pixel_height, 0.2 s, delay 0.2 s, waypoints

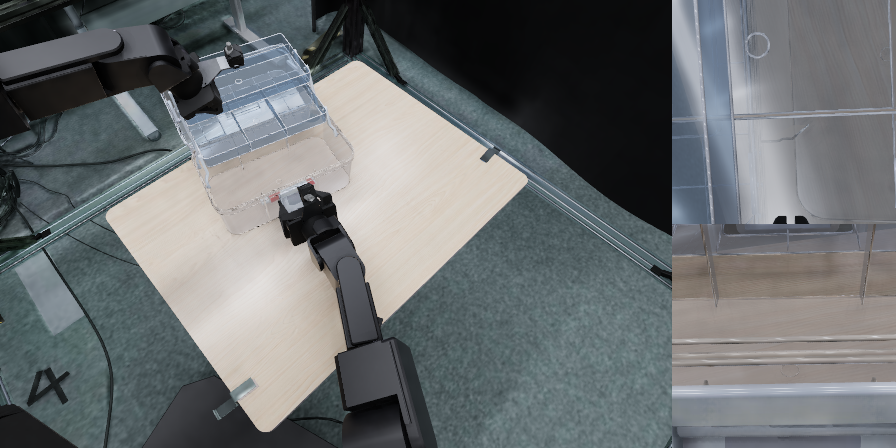R -81 681 456, -47 23 85, 88 0 48, 66. L -223 523 555, 23 91 33, 42 21 -88, 2. Camera 744, 0 86 50, 100 0 0

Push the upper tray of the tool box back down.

R297201059497501499489 L203088230506497495498
